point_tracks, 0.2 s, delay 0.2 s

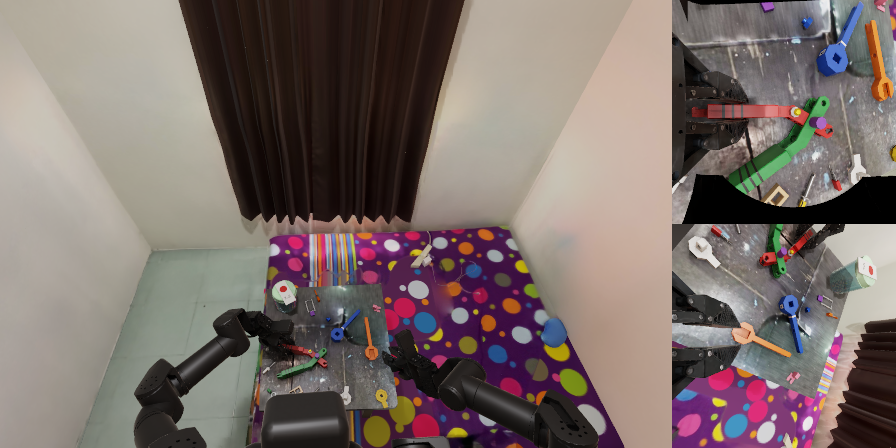R 185 441 1182, -34 7 94, 86 -37 34, 23. L -172 479 1310, 48 64 60, -17 74 -65, 25. Camera 1335, 2 -65 -76
0: (408.7, 362.8, 1.070)
1: (384.8, 355.1, 1.175)
2: (394.8, 348.9, 1.189)
10: (272.2, 335.5, 1.237)
11: (289.3, 355.2, 1.295)
12: (292.3, 343.7, 1.324)

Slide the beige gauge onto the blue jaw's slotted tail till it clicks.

0: (408.7, 362.9, 1.069)
1: (384.7, 355.2, 1.174)
2: (394.9, 348.9, 1.189)
10: (268.5, 332.5, 1.222)
11: (286.0, 352.5, 1.280)
12: (289.1, 341.0, 1.309)
